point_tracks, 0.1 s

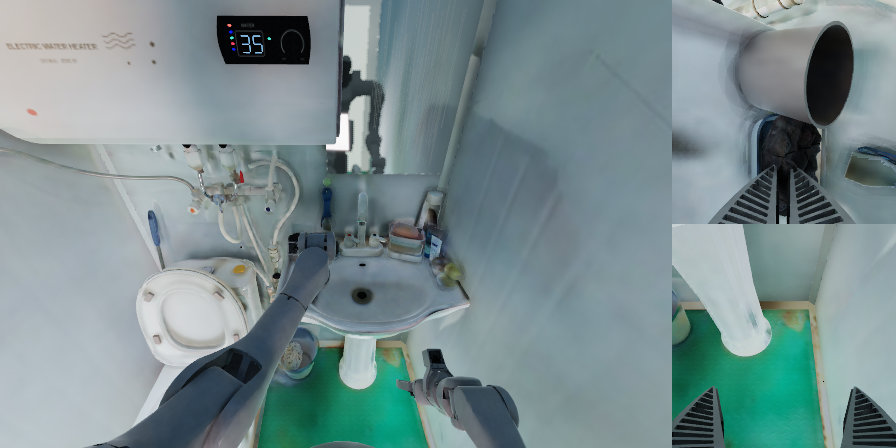R 261 506 782, 1 47 88, 100 0 -1, 119. L -44 96 906, 1 13 99, 0 -99 13, 8. Base. Camera 744, 0 -84 -54
0: (430.7, 387.9, 0.676)
1: (396.3, 383.3, 0.783)
2: (440.4, 383.7, 0.781)
10: (321.8, 249.3, 0.787)
11: (324.0, 246.4, 0.907)
12: (323.9, 254.1, 0.904)
base: (0.000, 0.000, 0.000)

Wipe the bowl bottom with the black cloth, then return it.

0: (430.8, 388.1, 0.676)
1: (396.4, 383.3, 0.783)
2: (440.4, 383.8, 0.781)
10: (321.5, 248.7, 0.786)
11: (323.7, 246.9, 0.907)
12: (323.6, 252.6, 0.904)
